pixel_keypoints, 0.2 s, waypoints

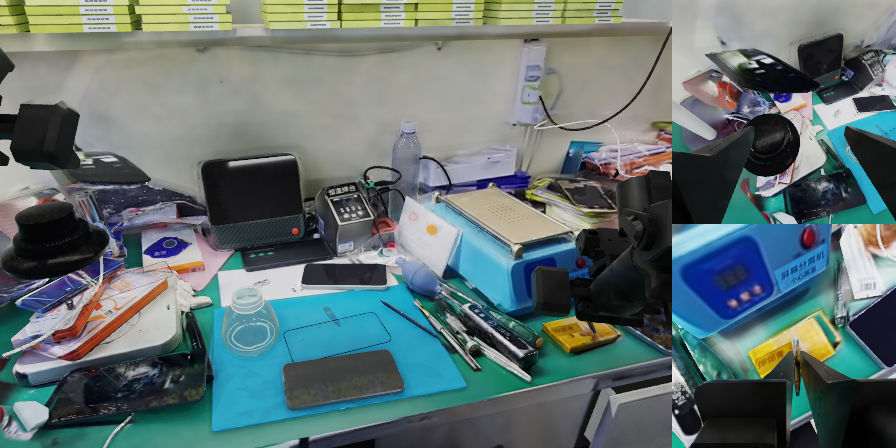R 358 129 623, 12 48 87, 98 9 -18, 4. L -336 -71 493, 10 22 97, 99 5 -12, 85. Camera 453, 0 -89 -46

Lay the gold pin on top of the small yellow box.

R784590535740633529754635530 L116330500
